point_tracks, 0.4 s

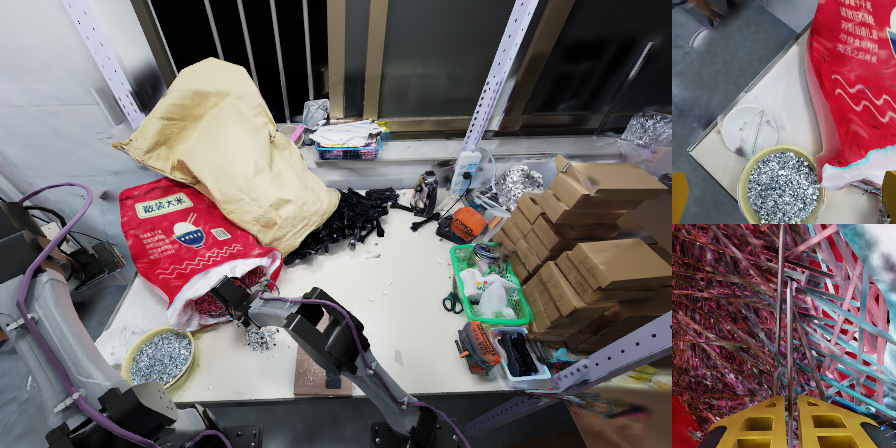R -310 240 879, -45 13 88, 48 87 12, 2. L -498 104 559, -42 23 88, 72 -50 47, 93. Camera 827, -1 -69 -72
0: (241.6, 307.1, 0.773)
1: (233.3, 299.0, 0.878)
2: (237.1, 304.9, 0.881)
10: (53.5, 272.4, 0.454)
11: (112.9, 261.0, 0.586)
12: (46.6, 295.1, 0.533)

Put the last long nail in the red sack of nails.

0: (239.7, 305.7, 0.768)
1: (231.1, 297.1, 0.871)
2: (234.5, 302.5, 0.875)
10: (53.5, 272.4, 0.454)
11: (112.9, 261.0, 0.586)
12: (46.7, 295.1, 0.533)
